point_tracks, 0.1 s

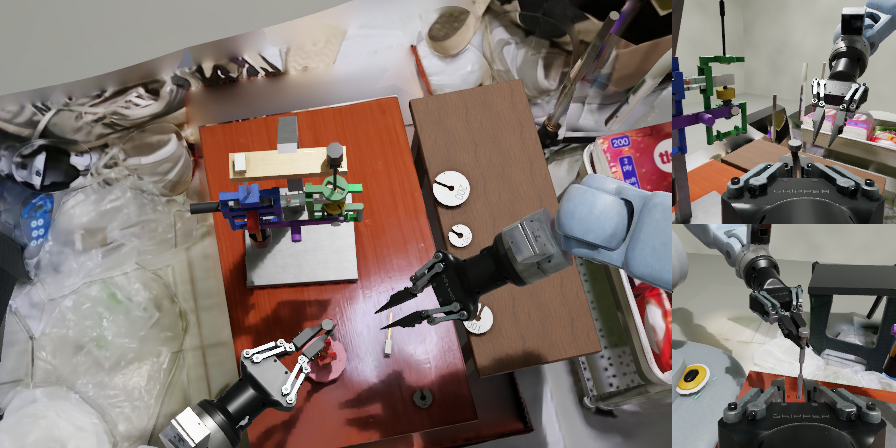R 62 120 1154, -81 43 40, -35 -90 25, 20. L -10 131 1150, 71 -59 38, 69 68 -24, 8. Camera 1352, 0 -30 -95
0: (467.0, 280.2, 1.107)
1: (390.8, 332.9, 1.150)
2: (379.3, 304.0, 1.159)
10: (257.8, 389.2, 1.105)
11: (335.9, 334.8, 1.147)
12: (320.8, 319.2, 1.154)

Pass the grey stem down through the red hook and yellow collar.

0: (467.1, 280.5, 1.107)
1: (390.8, 333.0, 1.149)
2: (379.4, 304.0, 1.159)
10: (253.8, 394.8, 1.097)
11: (329.7, 338.8, 1.145)
12: (318.8, 327.5, 1.149)
